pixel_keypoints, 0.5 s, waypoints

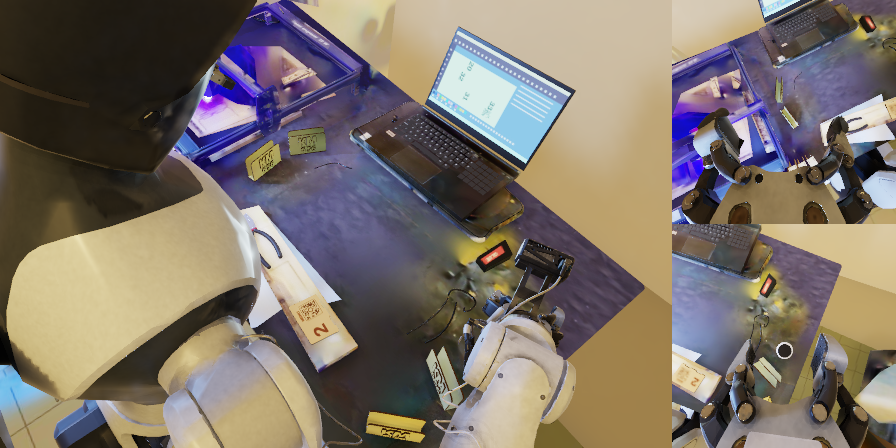R 302 135 722, 41 -14 90, 86 40 -32, 81. L -227 -344 982, 76 19 62, 23 81 -54, 120. Camera 915, 0 -59 -81

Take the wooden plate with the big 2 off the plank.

R639654551611616547667638558 L370231490413319508415250498
